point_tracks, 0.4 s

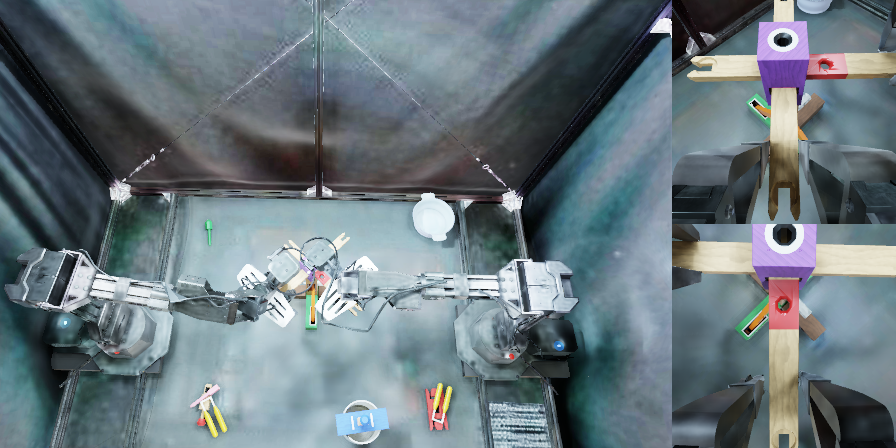R 10 157 1036, -20 23 95, 70 -64 30, 22. L -111 146 1049, 43 -8 90, 70 66 -27, 21. Camera 1228, 3 -43 -90
0: (352.7, 288.6, 0.922)
1: (333.8, 300.1, 1.030)
2: (346.7, 287.4, 1.043)
10: (256.5, 300.0, 0.942)
11: (293.4, 294.0, 1.044)
12: (281.4, 281.5, 1.055)

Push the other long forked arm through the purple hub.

0: (348.2, 283.5, 0.925)
1: (333.0, 292.2, 1.036)
2: (339.2, 286.2, 1.043)
10: (256.5, 299.9, 0.942)
11: (290.2, 290.8, 1.047)
12: (284.4, 284.6, 1.052)
